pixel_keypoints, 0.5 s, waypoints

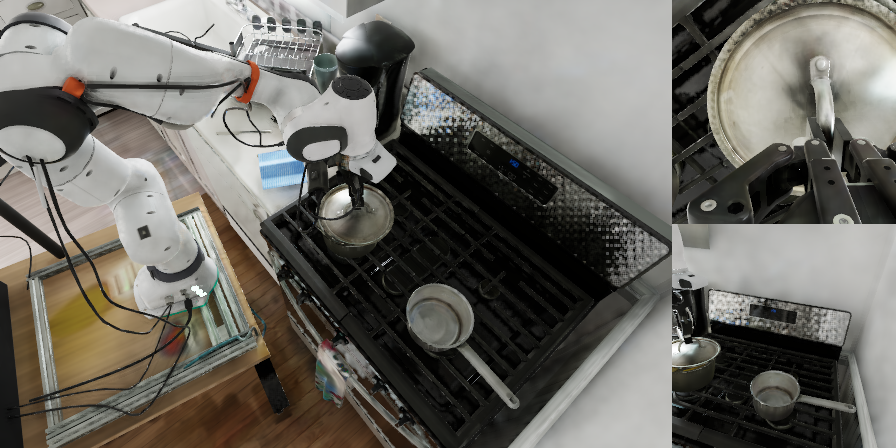R 49 -51 952, 6 53 84, -7 -84 54, 13. Camera 976, 0 -54 -84

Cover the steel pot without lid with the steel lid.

R513416511515469513515460506
